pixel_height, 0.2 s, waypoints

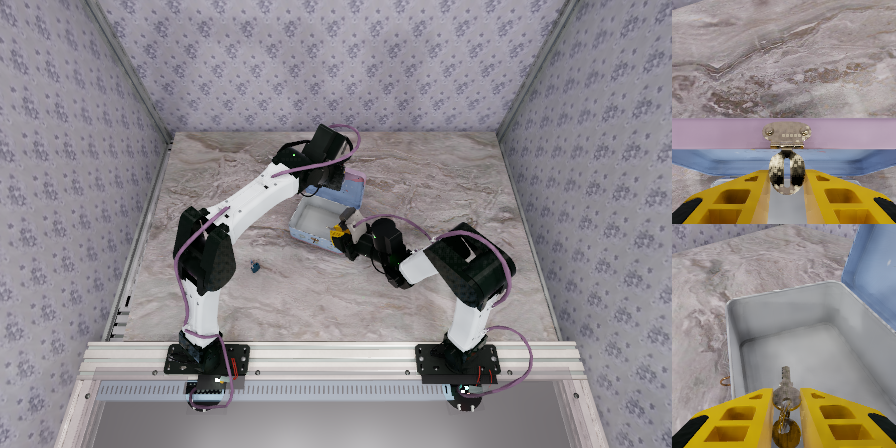R -1 866 482, -77 30 56, 60 5 80, 13. L -10 757 598, 23 77 59, 93 0 -36, 17. Camera 945, 0 86 50, 100 0 0

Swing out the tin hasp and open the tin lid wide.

R337236063494501496487 L331176181497500502498
